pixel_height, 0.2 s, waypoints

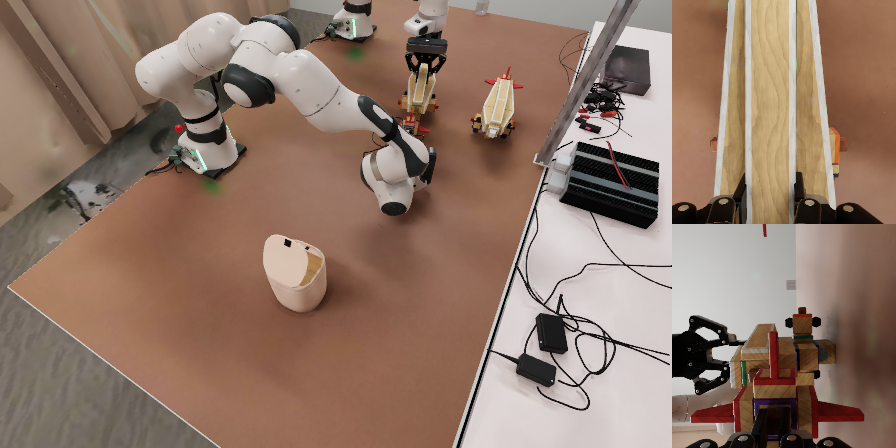R 212 761 977, 25 4 97, -1 100 -4, 13. L 279 702 1198, 0 100 -1, -97 0 25, 32. Camera 848, -3 78 62, 100 3 0

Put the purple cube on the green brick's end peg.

R413125110503503499487 L422079147500500500468
